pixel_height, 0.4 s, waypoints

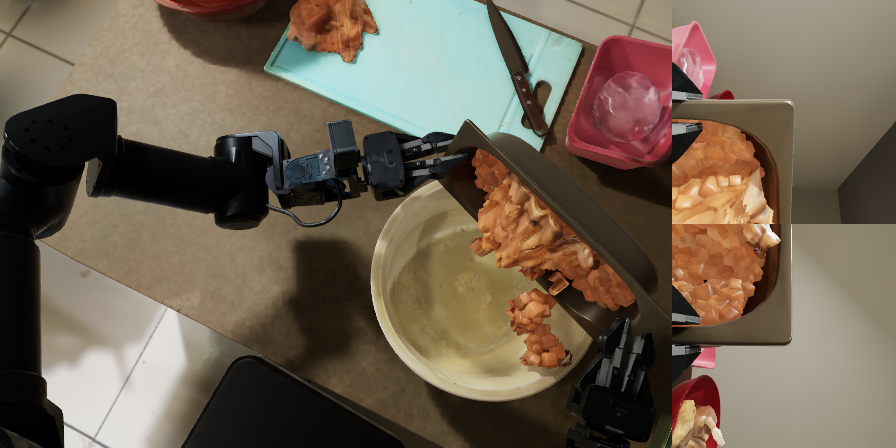R 366 682 36, 33 -10 94, 94 -2 -34, 16. L 162 684 277, 98 -11 17, 17 -2 -98, 17. Camera 902, 0 97 25, 100 0 0

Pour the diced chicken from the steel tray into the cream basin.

R626335216509500489484 L454155215510500488483
